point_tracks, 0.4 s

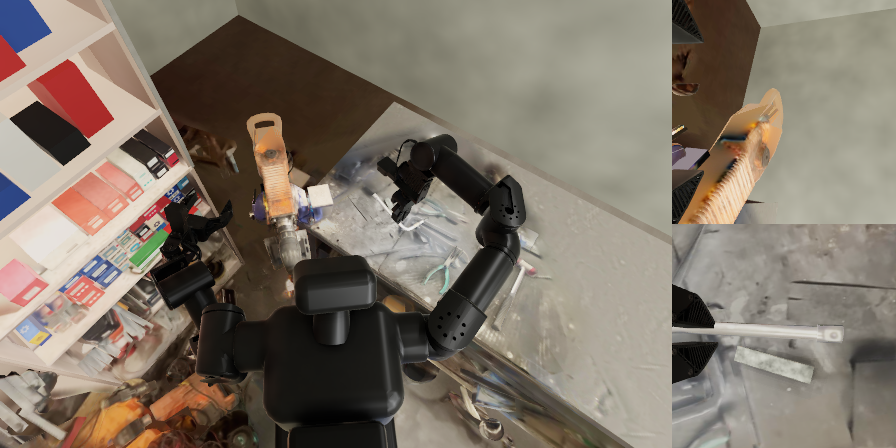R 215 -20 1285, -1 47 88, 78 -54 30, 12. L -367 -85 1150, 22 -70 68, 97 21 -10, 103. Camera 1185, 0 -48 -88
0: (405.4, 199.6, 1.179)
1: (395.8, 220.7, 1.281)
2: (402.7, 215.6, 1.290)
10: (197.0, 223.7, 1.068)
11: (234.6, 200.2, 1.143)
12: (196.7, 192.0, 1.156)

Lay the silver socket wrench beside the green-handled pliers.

0: (418.2, 206.2, 1.162)
1: (409.9, 226.6, 1.264)
2: (411.2, 221.6, 1.273)
